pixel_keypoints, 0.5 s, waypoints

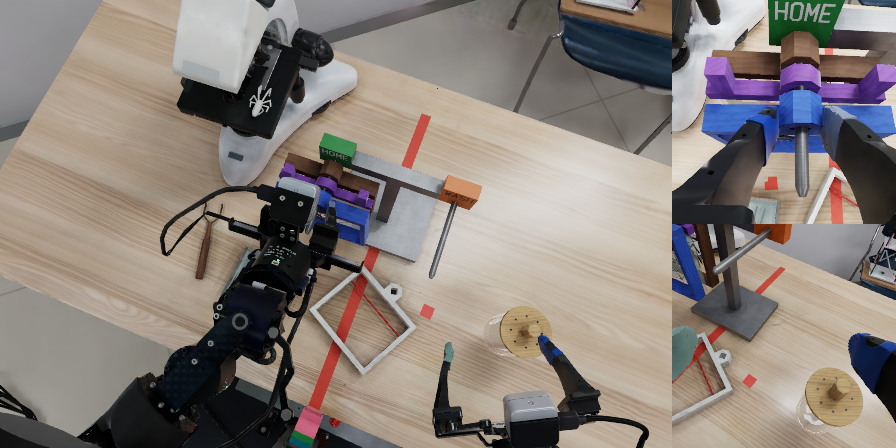R 184 141 577, -7 -83 56, 99 -14 -8, 99. L -23 -27 645, 32 -61 72, 94 31 -15, 26. Camera 820, 0 -26 -96

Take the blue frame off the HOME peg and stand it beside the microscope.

R687850500609692500709674500 L434607483480510488465503482
